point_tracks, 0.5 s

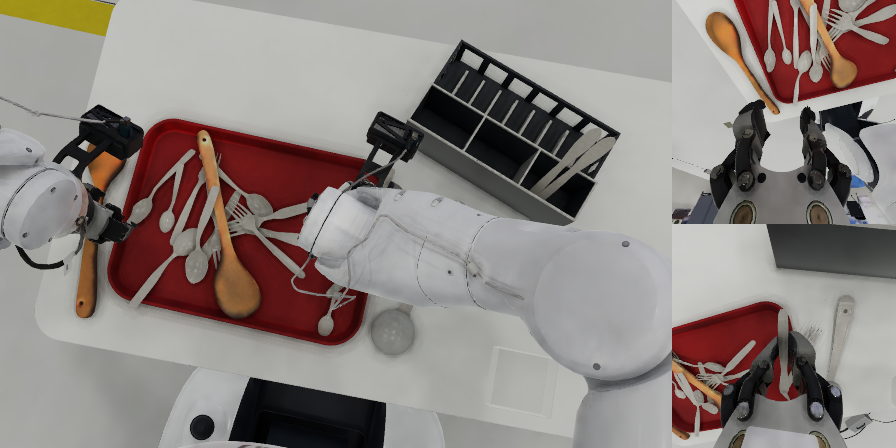R 65 -44 933, 20 -25 95, 89 45 -7, 12. L -296 -5 822, 3 10 99, 88 47 -8, 45. Camera 998, 0 -17 -99
0: (367.4, 213.3, 0.820)
1: (370.2, 189.9, 0.934)
2: (389.2, 199.5, 0.932)
10: (67.4, 208.9, 0.703)
11: (130.4, 232.1, 0.820)
12: (88.2, 208.8, 0.825)

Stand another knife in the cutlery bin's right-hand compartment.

0: (411.8, 225.7, 0.791)
1: (418.8, 183.6, 0.893)
2: (431.6, 189.6, 0.892)
10: (105.4, 213.8, 0.743)
11: (160.8, 235.3, 0.860)
12: (118.8, 215.1, 0.865)
